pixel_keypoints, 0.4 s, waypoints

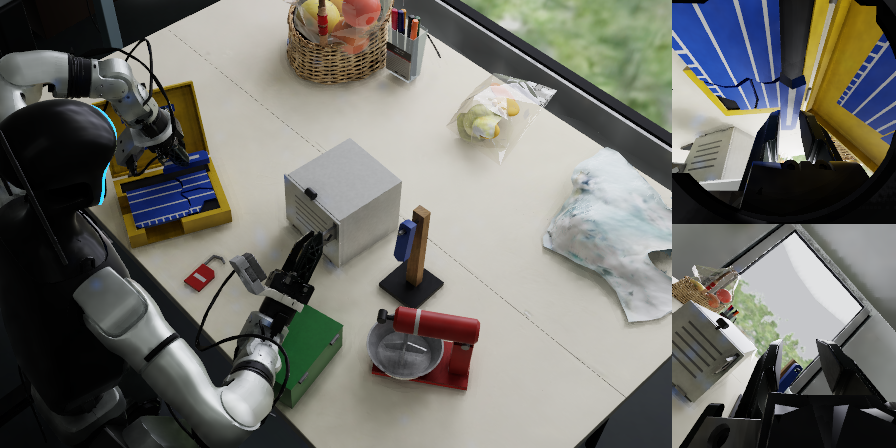R -33 21 1300, 44 -89 12, 31 2 -95, 38. L -266 -116 1565, 32 45 83, -32 -78 54, 20. Camera 1200, 0 -65 -76

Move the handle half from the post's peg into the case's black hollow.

R452624494493529511518544517 L316352512345397510349416515
